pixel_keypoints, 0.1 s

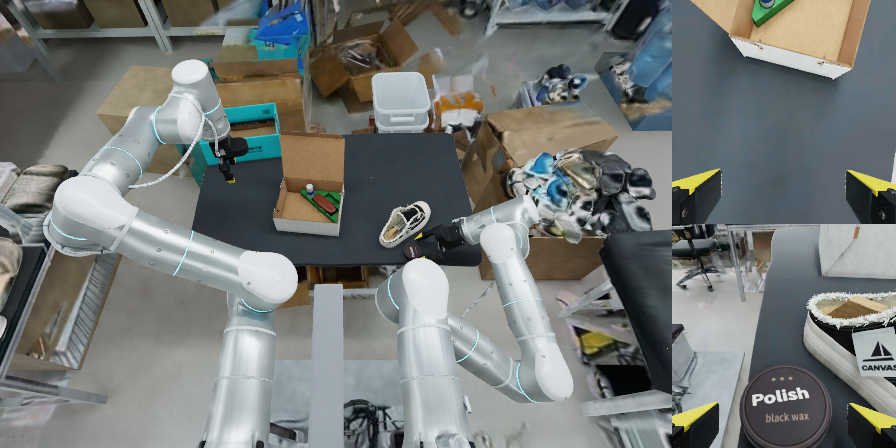R 329 99 1379, -73 36 58, 1 -85 53, 85. L -387 -193 1306, 2 53 85, 12 84 -53, 85. Camera 1266, -2 -53 -85

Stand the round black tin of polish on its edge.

R609524503583559500580520504 L387388500396441498397405502
